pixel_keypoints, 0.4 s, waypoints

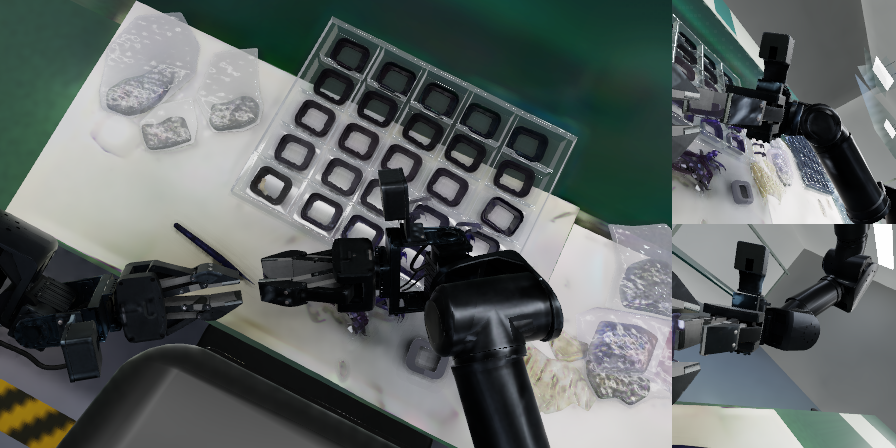R -76 66 727, -100 6 -1, -4 -48 87, 38. L -128 77 730, 98 -13 14, 8 95 32, 20. Camera 859, 0 -19 -98

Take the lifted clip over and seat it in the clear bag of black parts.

R536573500435602504437566498 L300606522402620505398573497
